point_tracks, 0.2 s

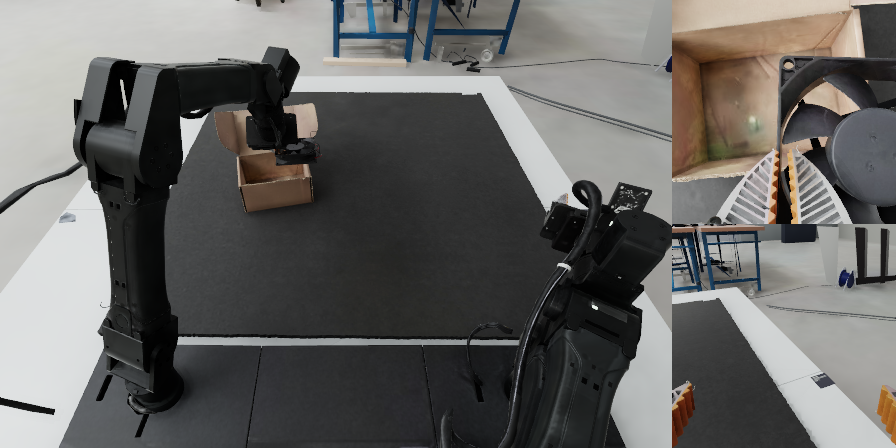R 412 -21 573, 47 -57 68, 88 33 -34, 90. L -134 -170 817, -5 24 97, 99 -7 7, 6. Camera 635, -1 -70 -72
0: (599.0, 258.6, 0.492)
1: (559.0, 199.9, 0.592)
2: (637.8, 221.8, 0.555)
10: (269.5, 120.9, 0.701)
11: (282.2, 148.0, 0.818)
12: (270.7, 148.7, 0.816)

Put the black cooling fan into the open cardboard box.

0: (599.0, 258.5, 0.492)
1: (559.0, 199.9, 0.592)
2: (637.8, 221.8, 0.555)
10: (259.3, 120.9, 0.719)
11: (270.8, 150.8, 0.834)
12: (262.0, 151.5, 0.832)
